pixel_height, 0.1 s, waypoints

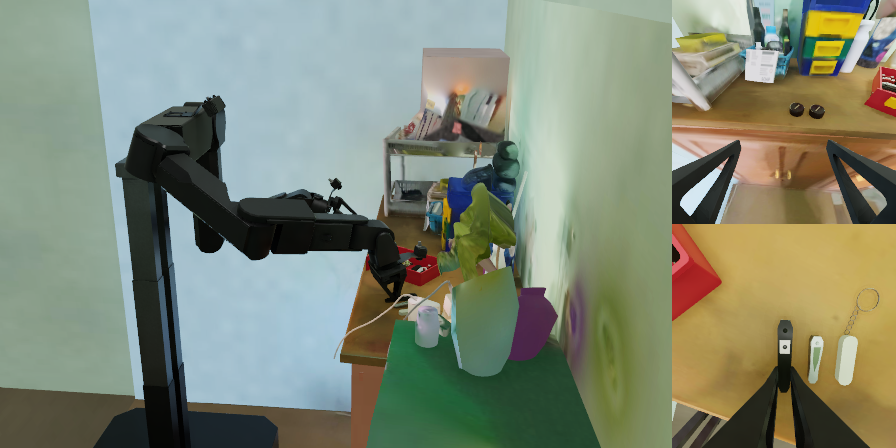R 144 744 1524, 25 97 8, 28 1 -96, 13. L 51 720 2008, 93 35 -8, -8 -2 -100, 99. Camera 761, 0 34 94, 100 0 0

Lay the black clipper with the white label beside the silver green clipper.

R394296017500499500511 L352220041
